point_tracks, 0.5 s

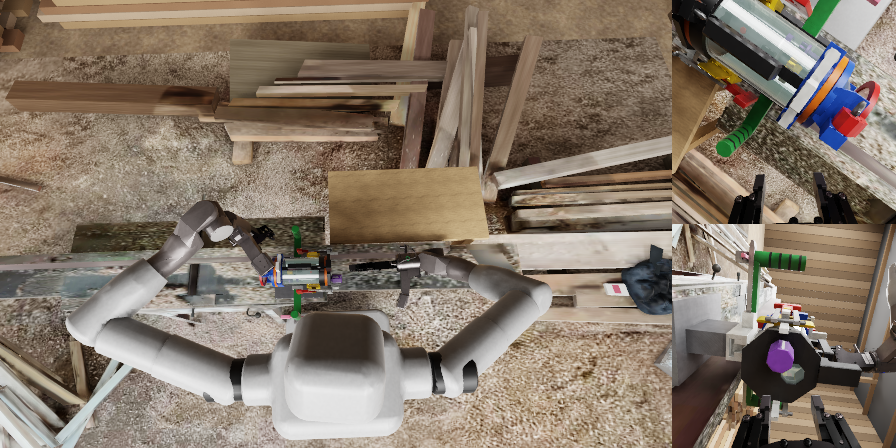R 56 141 1182, -99 9 6, -7 -21 -97, 38. L -218 56 1132, 26 27 93, -77 63 3, 45. Camera 1349, -1 -32 -95
0: (391.0, 265.1, 1.175)
1: (353.7, 269.0, 1.210)
2: (353.2, 267.2, 1.154)
10: (245.9, 232.5, 1.021)
11: (256.9, 249.0, 1.133)
12: (273.1, 235.7, 1.131)

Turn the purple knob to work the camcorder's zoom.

0: (390.0, 277.3, 1.187)
1: (352.4, 279.8, 1.215)
2: (353.0, 276.5, 1.160)
10: (245.6, 231.2, 1.020)
11: (256.3, 247.5, 1.132)
12: (272.7, 234.0, 1.130)
